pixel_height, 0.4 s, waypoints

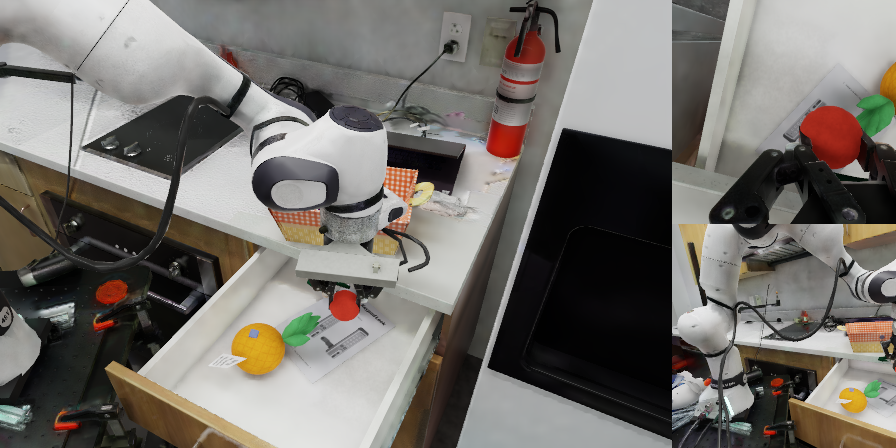R 16 624 575, -2 100 1, -99 -2 15, 41. Camera 836, 0 62 78, 100 0 0

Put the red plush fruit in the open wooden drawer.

R344347127500499498460
